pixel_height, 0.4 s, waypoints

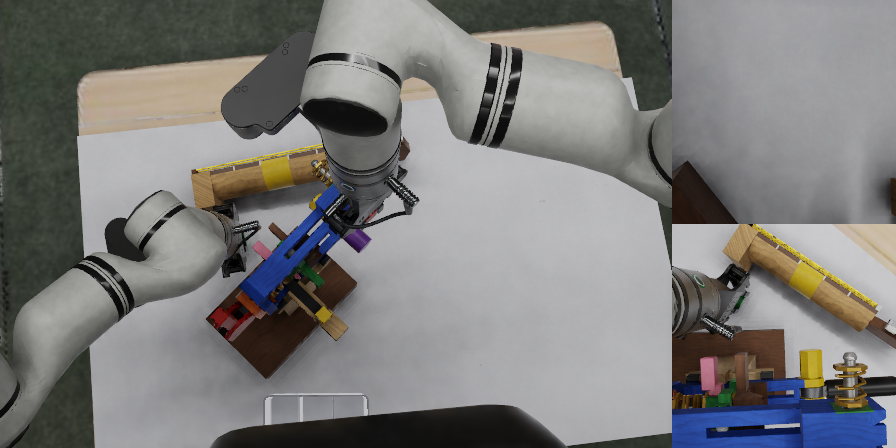R 31 742 158, 5 100 -5, 70 0 71, 18. L -131 986 171, 6 99 15, -18 -14 97, 22. Camera 1018, 0 98 19, 100 0 0

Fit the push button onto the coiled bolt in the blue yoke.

R366211276500500500482 L239212108492459477478
